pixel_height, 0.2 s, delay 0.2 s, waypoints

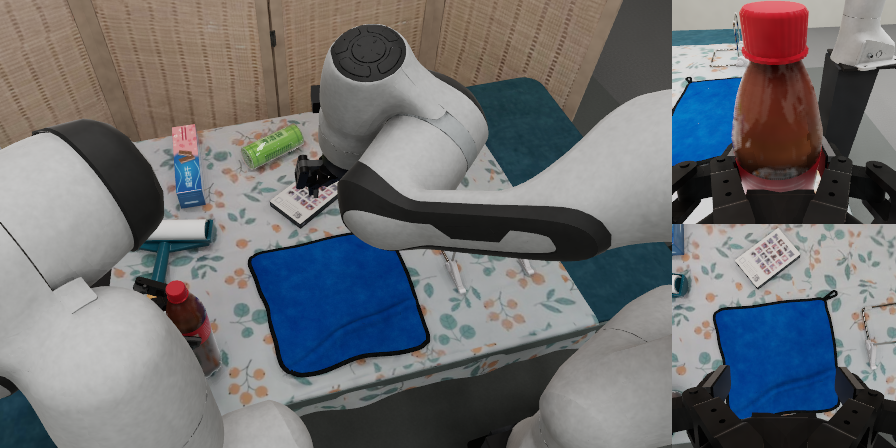R 16 630 572, -4 94 33, 99 0 13, 85. L -224 801 443, 90 42 13, 14 0 -99, 52. Camera 954, 0 78 62, 100 0 0

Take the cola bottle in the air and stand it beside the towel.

R347188323500500499501 L191324153500500500533
